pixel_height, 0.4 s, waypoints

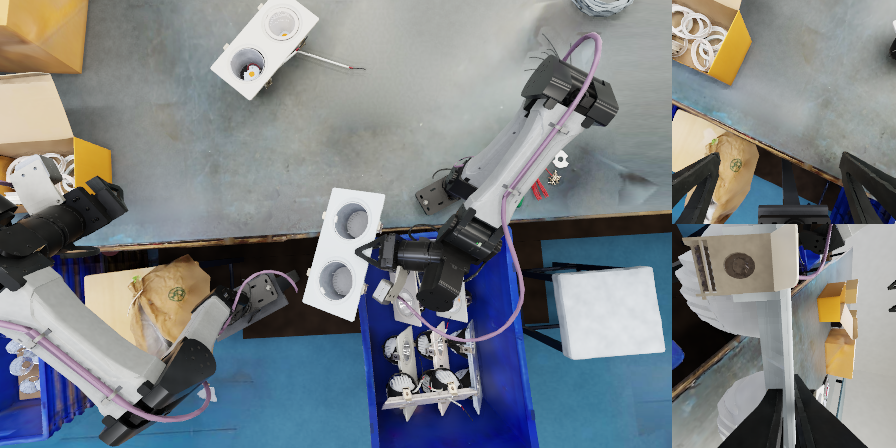R 31 670 -14, -87 48 5, -47 -87 19, 5. L -446 545 72, -22 88 42, 87 -2 49, 90. Camera 1179, -4 100 7, 100 4 0

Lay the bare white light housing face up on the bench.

R291214531520556540495 L094204634
